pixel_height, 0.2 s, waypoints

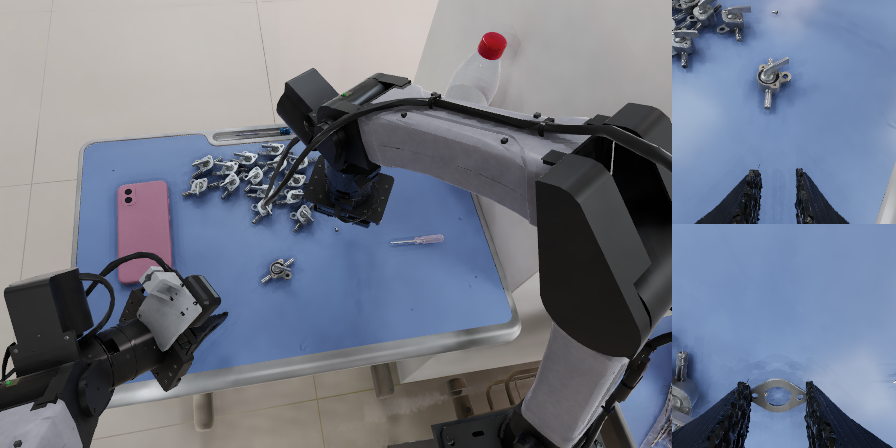R 69 593 318, 9 99 14, 95 -4 -32, 30. L -100 579 162, 63 56 53, 65 -1 -76, 20. Camera 634, 8 89 45, 100 -9 0

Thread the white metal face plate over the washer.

R337206067528465498497 L214313054500500500499
